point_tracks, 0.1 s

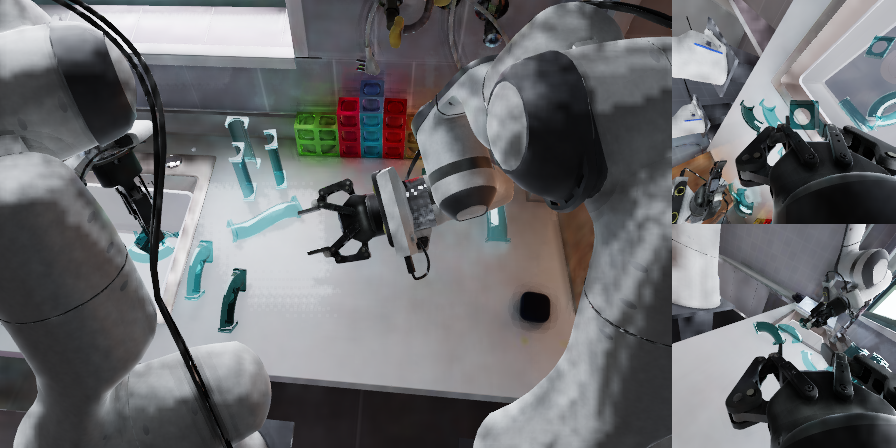R -51 15 937, -96 25 14, -24 -97 10, 67. L -341 17 1010, 31 84 43, -54 -22 81, 48. Camera 1117, -6 -53 -84
0: (373.8, 215.0, 0.920)
1: (312.7, 257.3, 0.933)
2: (300.8, 208.4, 0.941)
10: (122.1, 176.6, 0.958)
11: (148.5, 229.3, 1.038)
12: (158.3, 237.6, 0.983)

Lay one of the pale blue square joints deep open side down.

0: (372.7, 220.3, 0.933)
1: (310.1, 260.2, 0.929)
2: (300.6, 212.7, 0.952)
10: (124.8, 167.5, 0.944)
11: (160.9, 224.0, 0.997)
12: (165.1, 225.0, 0.973)
